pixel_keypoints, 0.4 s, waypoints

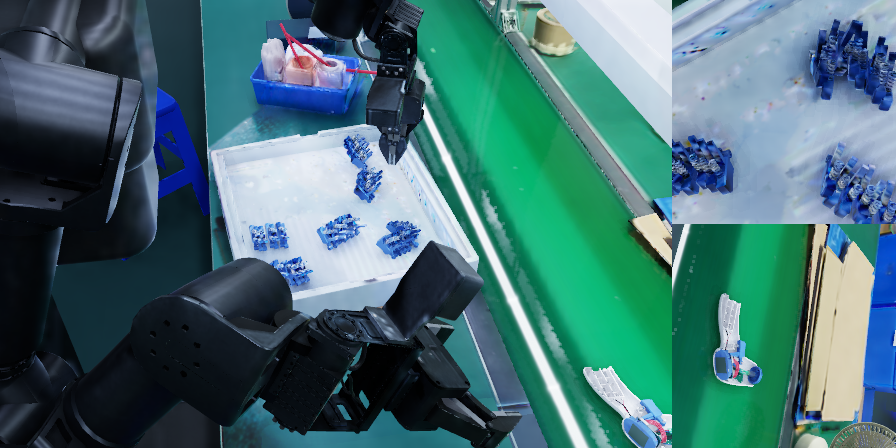R 146 151 688, 77 17 62, 42 59 -69, 107. L 91 -113 1115, 1 75 66, -97 -15 18, 0. Camera 780, -1 -74 -67

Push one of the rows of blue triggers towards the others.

L560329524550422523562425523
